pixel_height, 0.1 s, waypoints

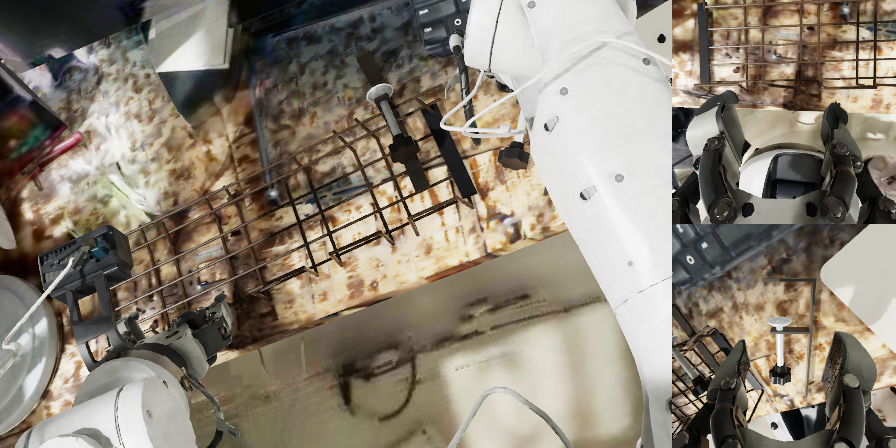R -66 796 459, -11 92 38, 94 22 -26, 69. L -392 753 246, -20 77 60, 95 0 32, 68. Camera 853, -29 88 38, 95 31 0

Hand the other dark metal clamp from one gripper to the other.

R543089043500500500501 L181322104500500500499
